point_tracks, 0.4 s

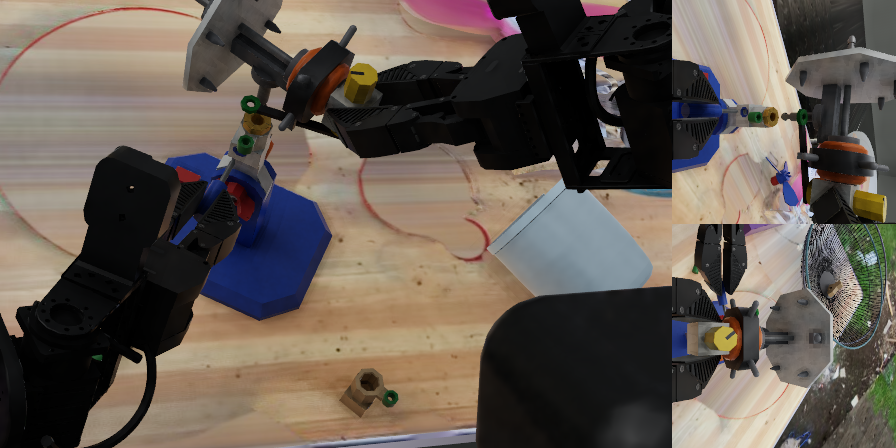R 17 -86 728, -71 -4 71, 56 -64 53, 30. L -107 -15 786, 19 -40 89, 91 40 -1, 14. Camera 850, 21 -50 -84
0: (487.9, 101.9, 0.643)
1: (340.4, 129.8, 0.715)
2: (376.5, 91.7, 0.741)
10: (152.8, 270.8, 0.678)
11: (224.6, 213.6, 0.786)
12: (187.2, 197.1, 0.786)

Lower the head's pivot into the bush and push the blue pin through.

0: (483.4, 109.9, 0.650)
1: (342.6, 133.2, 0.725)
2: (369.4, 104.5, 0.745)
10: (152.9, 270.6, 0.678)
11: (217.1, 210.1, 0.786)
12: (194.9, 200.3, 0.786)
